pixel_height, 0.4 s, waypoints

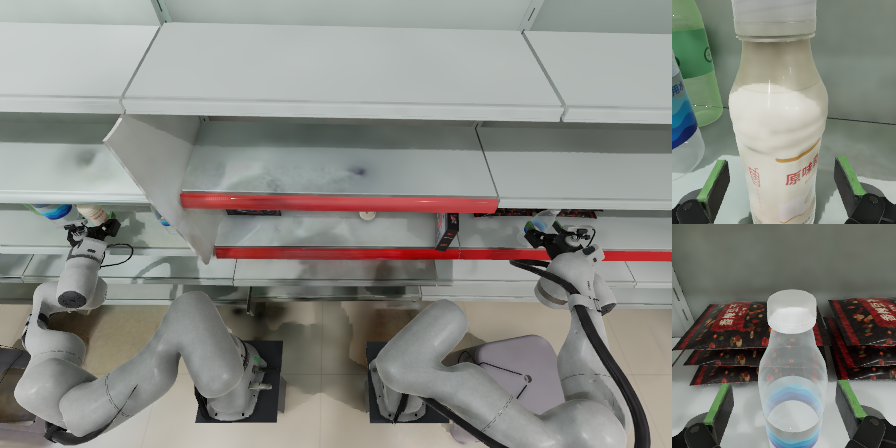R 724 927 602, -4 24 97, 100 0 4, 86. L -819 987 646, -23 15 96, 97 -1 24, 86. Camera 1054, 2 84 53, 100 -2 0

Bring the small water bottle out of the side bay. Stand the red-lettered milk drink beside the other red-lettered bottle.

R541222121500501499500 L099216067500500500499
